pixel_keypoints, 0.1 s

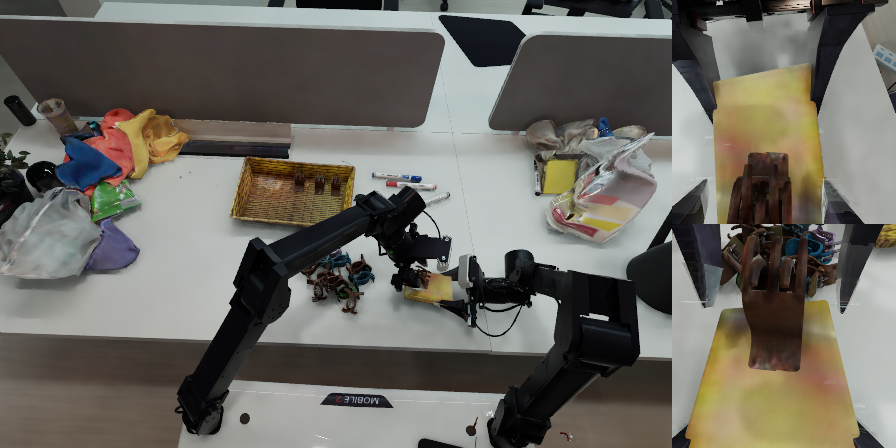R 232 148 919, -91 5 41, 21 -80 56, 60. L 189 113 888, 55 62 56, -31 77 -55, 48. Camera 896, 1 -56 -83

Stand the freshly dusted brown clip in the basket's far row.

R656597500600607512600584488 L560529503582592507587561499
